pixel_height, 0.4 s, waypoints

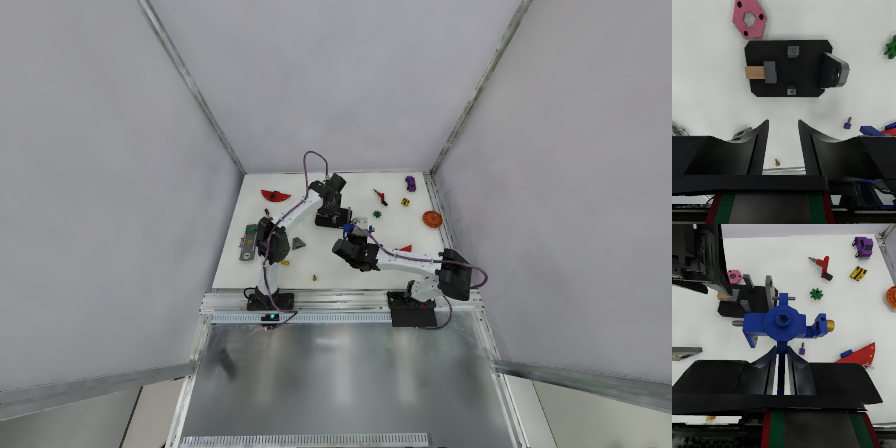R 72 814 388, 7 45 89, 100 0 -7, 16. L -47 825 517, 4 91 41, 99 3 -14, 44. Camera 970, -2 87 49, 100 2 0

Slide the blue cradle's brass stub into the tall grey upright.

R357237156500500500484 L333216109494501499501
